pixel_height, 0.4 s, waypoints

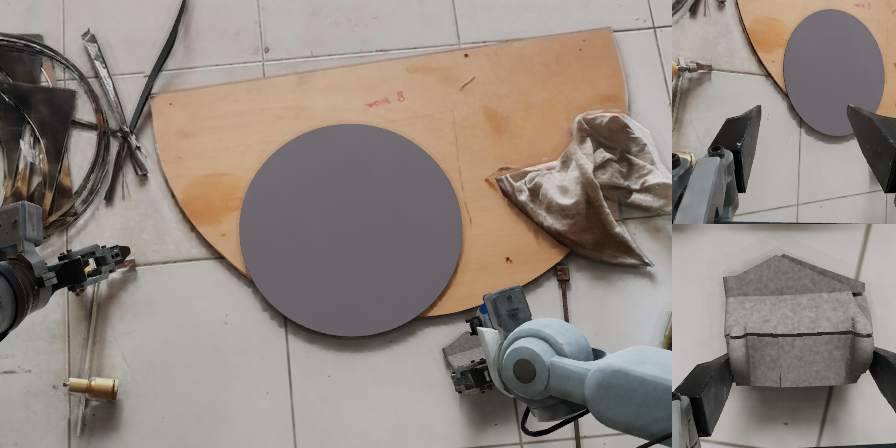R 211 1302 208, -4 99 13, 95 0 30, 81. L -254 1003 283, 34 83 45, 89 -43 12, 55. Camera 1331, 0 95 31, 100 0 0

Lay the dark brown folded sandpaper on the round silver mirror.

R487340095502499501495 L103258328500500500500
